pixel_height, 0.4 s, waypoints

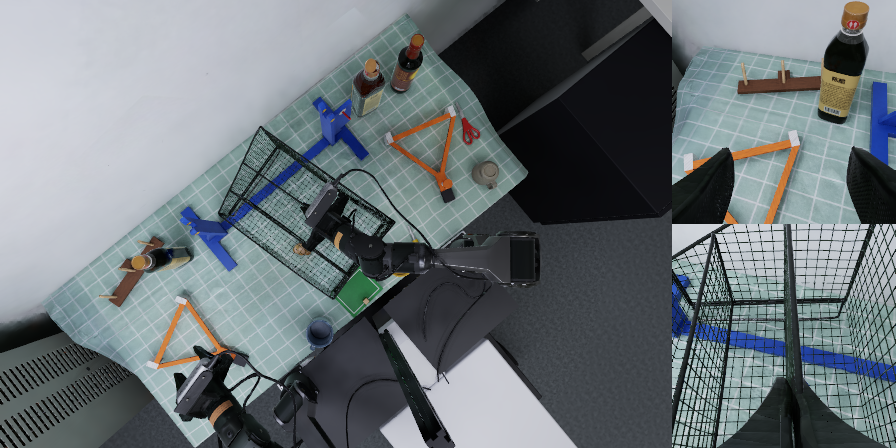R -68 848 68, -61 65 46, 58 -3 81, 2. L -306 787 -262, -69 56 45, 58 6 81, 59. Camera 1085, 0 100 4, 100 0 0

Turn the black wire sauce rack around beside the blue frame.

R305211234498461500498 L190364298500500500501
